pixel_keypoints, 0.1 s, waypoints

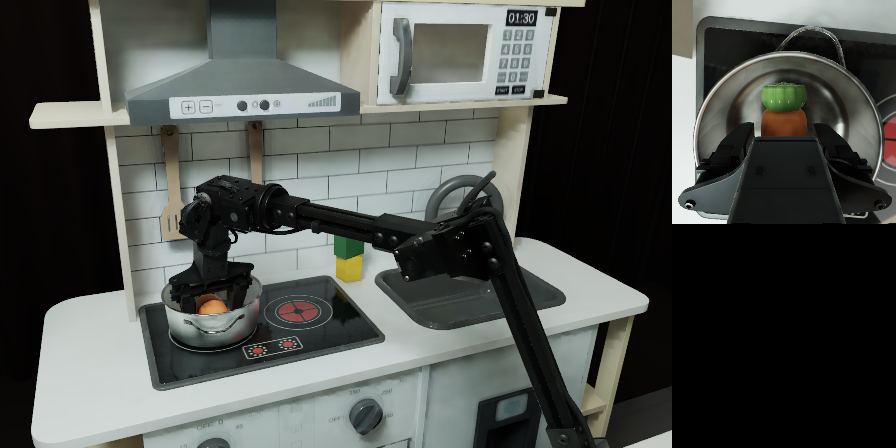R -153 102 691, -14 83 55, 88 -15 45, 45. Camera 497, 2 -93 -36

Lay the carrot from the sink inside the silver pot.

R378507501348636501404617503
